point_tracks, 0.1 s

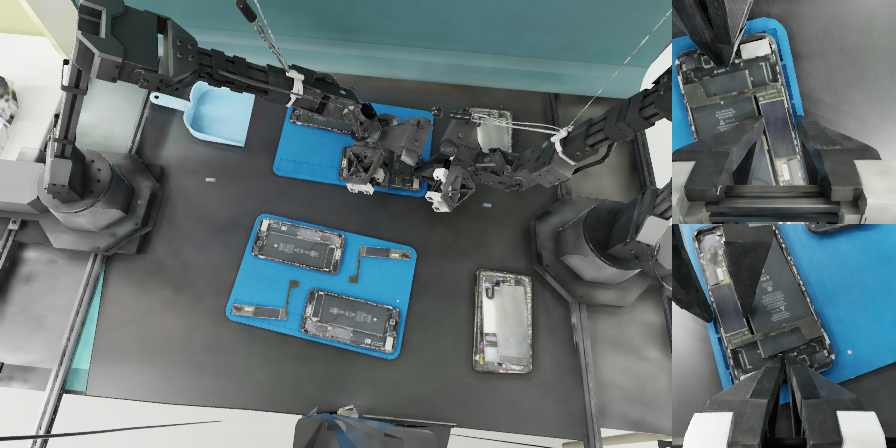R 167 -103 871, -68 -9 73, 49 -80 35, 0. L 97 -90 862, 40 47 79, -36 87 -34, 24. Camera 778, 2 -39 -92
0: (476.3, 171.9, 0.783)
1: (418.9, 175.6, 0.867)
2: (423.1, 167.9, 0.874)
10: (364.3, 139.6, 0.768)
11: (381.9, 187.4, 0.855)
12: (389.2, 168.7, 0.870)

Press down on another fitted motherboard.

0: (476.5, 172.1, 0.784)
1: (419.6, 176.7, 0.869)
2: (423.9, 169.0, 0.877)
10: (365.3, 136.6, 0.756)
11: (382.4, 188.4, 0.840)
12: (392.3, 163.7, 0.859)
